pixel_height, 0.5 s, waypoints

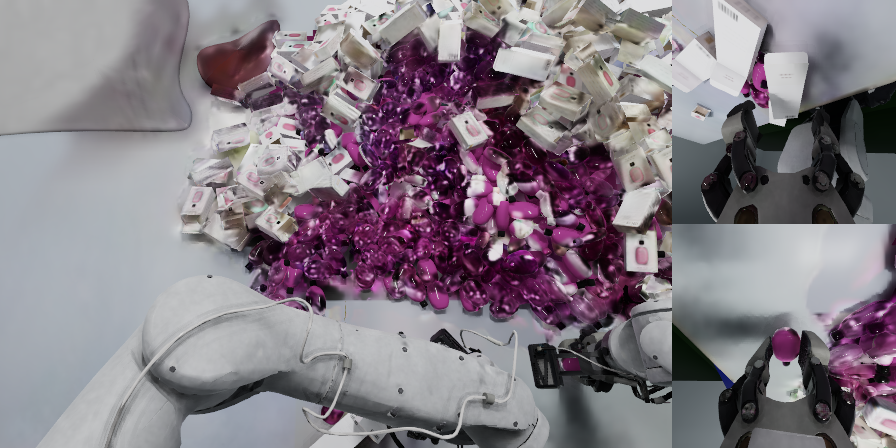R 439 771 83, 0 100 0, 0 0 100, 37. L 95 718 5, -30 95 0, 69 21 -69, 72. Camera 805, 0 90 43, 100 0 0

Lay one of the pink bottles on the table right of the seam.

R571365019500500500512 L382413049498500501496
